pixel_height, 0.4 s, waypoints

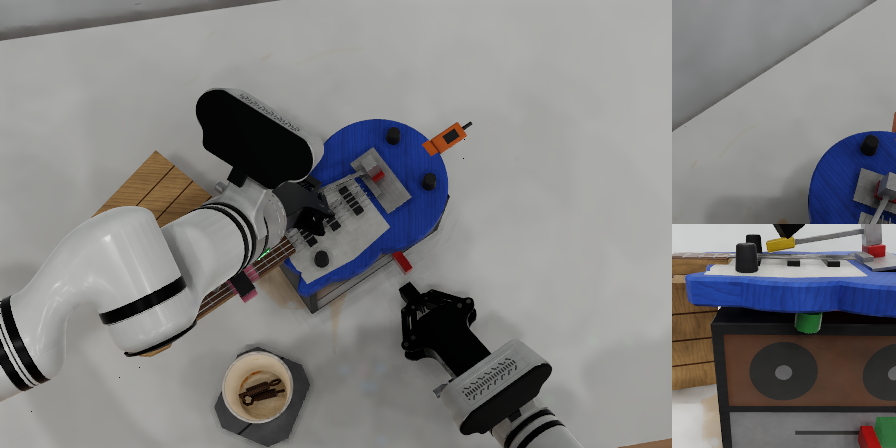R 80 990 218, -51 42 75, 83 0 56, 0. L -26 856 294, 32 82 48, 83 0 -55, 0. Camera 1037, 0 96 29, 100 0 0

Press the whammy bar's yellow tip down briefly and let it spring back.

R410294047500500500500 L308190178500500500500
